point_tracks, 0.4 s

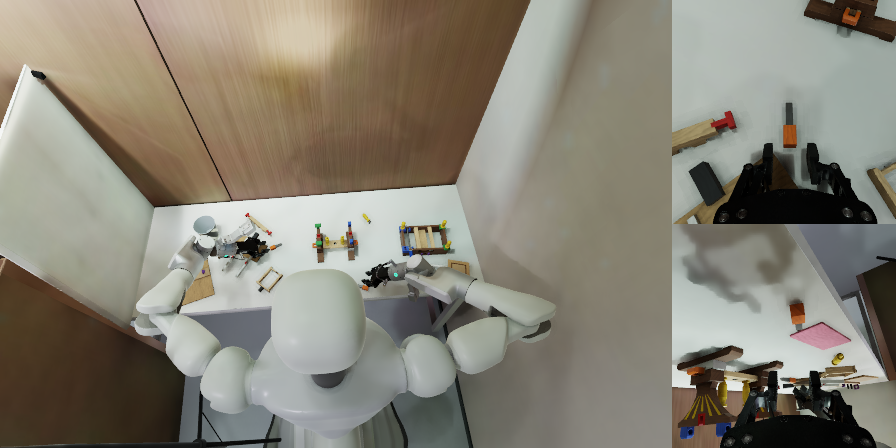R 117 196 1302, -59 23 78, -44 72 -54, 30. L -290 92 1426, 70 2 72, 46 76 -47, 31. Camera 1298, -3 -52 -85
0: (391.1, 273.5, 1.209)
1: (370.5, 272.1, 1.315)
2: (365.2, 282.9, 1.288)
10: (237.1, 247.9, 1.340)
11: (266.3, 252.0, 1.414)
12: (261.6, 242.0, 1.437)

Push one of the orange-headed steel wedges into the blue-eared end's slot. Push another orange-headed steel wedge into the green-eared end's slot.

0: (392.6, 278.3, 1.217)
1: (372.9, 276.9, 1.325)
2: (368.4, 288.4, 1.300)
10: (237.0, 247.9, 1.340)
11: (266.1, 251.9, 1.414)
12: (261.6, 242.2, 1.437)
